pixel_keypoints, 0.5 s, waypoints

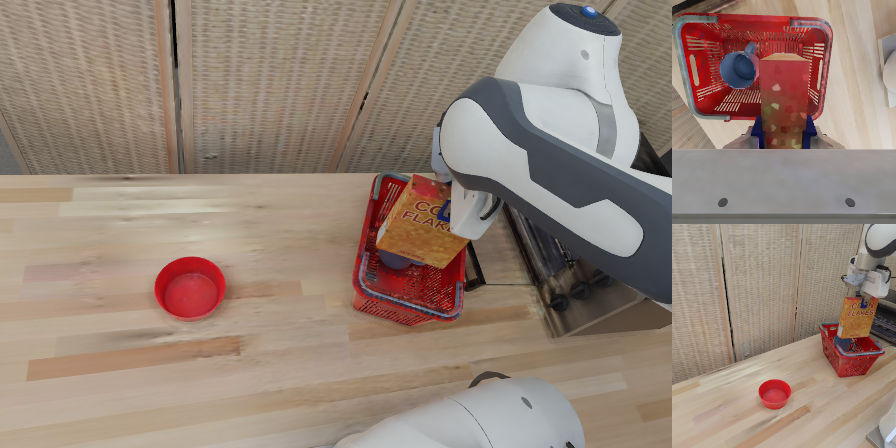R 161 -31 667, -24 54 81, -18 79 -58, 29. Camera 806, 24 -54 -81

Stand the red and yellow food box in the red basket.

R659397509618461506616495510
